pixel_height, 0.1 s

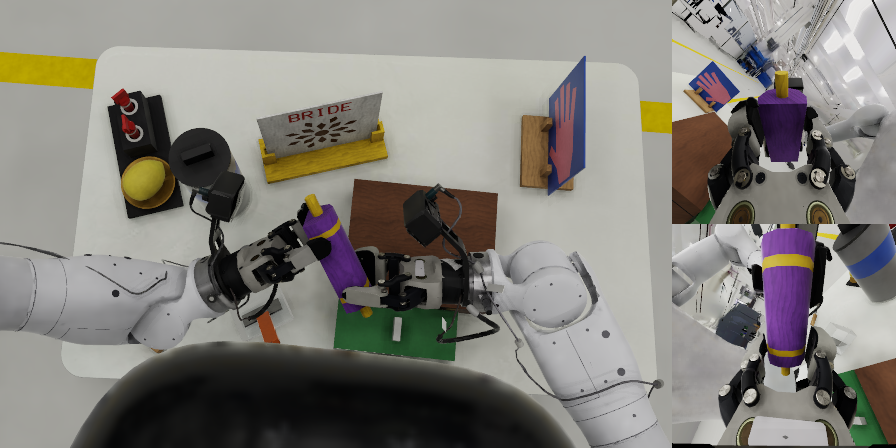R 20 817 95, -100 8 1, 7 79 61, 56. L -14 779 150, 87 -37 34, -9 -79 -61, 57. Camera 1092, 0 98 20, 100 0 0

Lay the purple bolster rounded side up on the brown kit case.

R351282275500500500459 L325234314500500500466
